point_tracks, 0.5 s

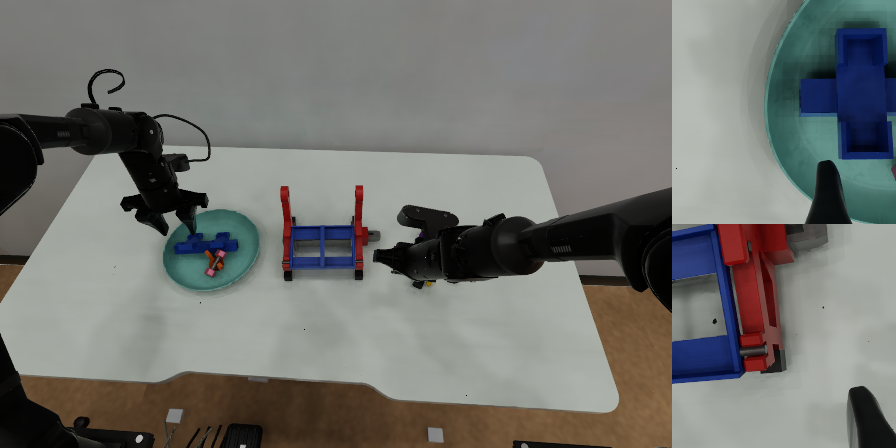R 119 73 635, -17 18 97, 98 17 14, 22. L -304 7 684, 0 66 75, 100 -5 4, 47. Camera 658, 0 -58 -82
0: (430.8, 259.3, 0.519)
1: (391.0, 262.8, 0.632)
2: (413.1, 266.3, 0.638)
10: (154.9, 181.0, 0.594)
11: (196.5, 226.5, 0.685)
12: (161.6, 228.3, 0.683)

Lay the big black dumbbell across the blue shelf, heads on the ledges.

0: (485.8, 262.6, 0.536)
1: (431.5, 264.2, 0.644)
2: (451.6, 270.8, 0.653)
10: (154.9, 180.9, 0.594)
11: (196.5, 226.5, 0.685)
12: (161.6, 228.2, 0.683)
